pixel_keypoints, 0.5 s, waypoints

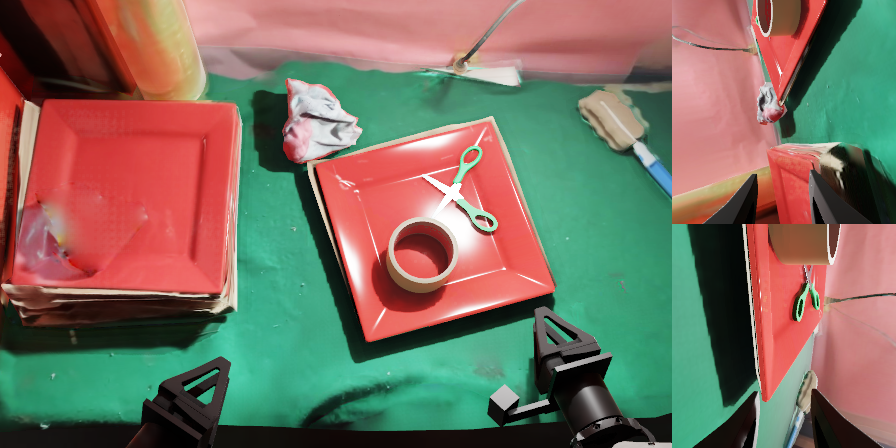R 252 121 897, -25 -72 65, -9 -65 -75, 31. L -126 163 794, 48 -61 64, -24 61 76, 31. Camera 946, 0 -34 -94

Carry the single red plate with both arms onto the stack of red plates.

R746783522698676524703639523 L313859502381742500386713504
